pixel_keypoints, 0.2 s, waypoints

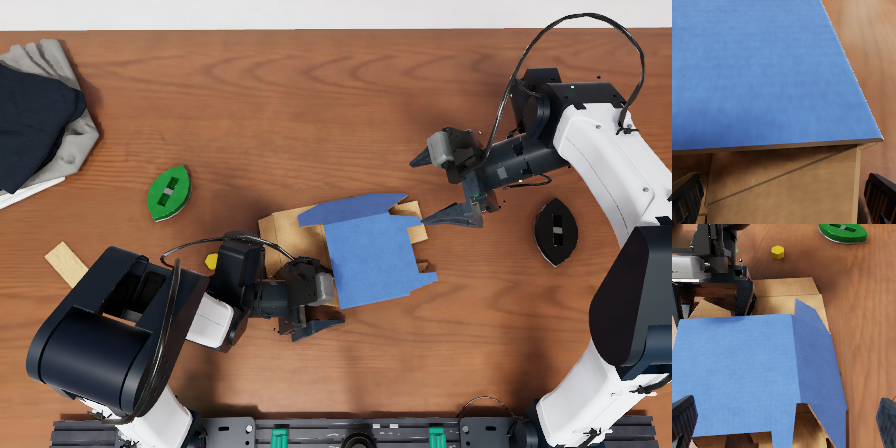R 125 -47 685, -84 28 47, -12 -93 34, 87. L -2 121 785, 89 6 45, 12 92 -37, 76. Camera 795, 0 -34 -94

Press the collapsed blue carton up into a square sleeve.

R672408500595501501581403499 L429605501504647503495558502
